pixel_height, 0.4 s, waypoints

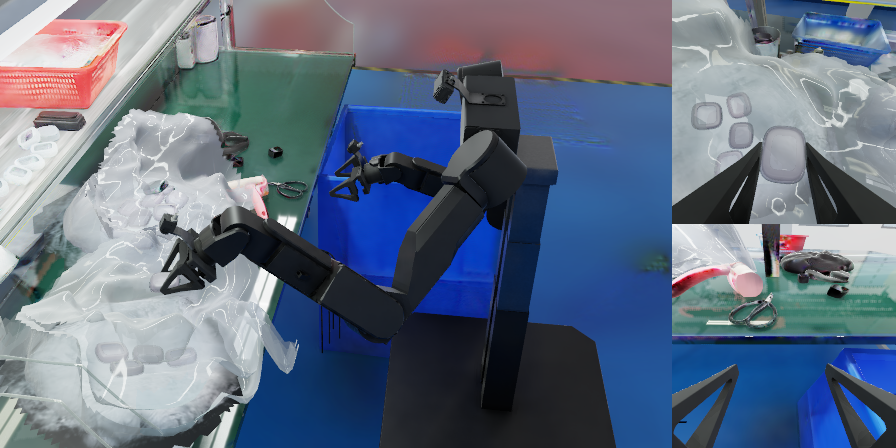R 2 1103 1809, -91 39 14, 14 -1 99, 99. L -312 892 1120, -79 59 -15, -18 1 98, 47. Camera 1107, 0 56 83, 100 0 0

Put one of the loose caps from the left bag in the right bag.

R337183004500500500501 L158215303499519499497
